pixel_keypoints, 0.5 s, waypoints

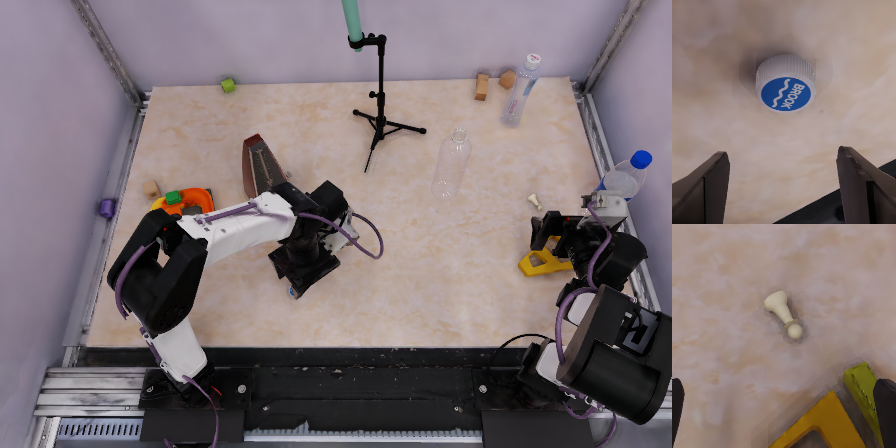R 441 -8 959, 0 -74 67, 100 1 0, 87. L -85 116 968, 3 50 87, 61 68 -41, 49. Camera 952, -4 -48 -87

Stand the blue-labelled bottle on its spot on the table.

R771598498723518494782520490 L450547500469608499447566501
